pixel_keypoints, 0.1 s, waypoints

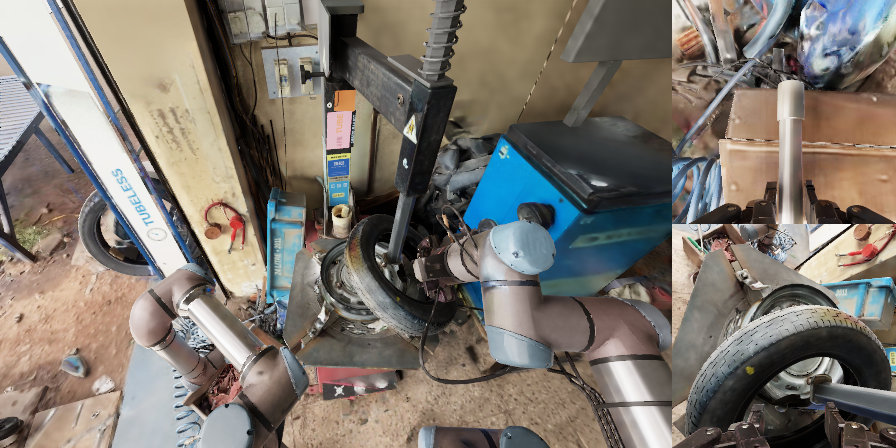R 203 116 681, -19 28 94, -17 -95 25, 51. L -473 580 1401, 13 52 85, 85 37 -36, 24. Camera 1627, 0 -69 -72

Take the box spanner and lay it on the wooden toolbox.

R612561501588596499579548502 L395671506410682504401672508
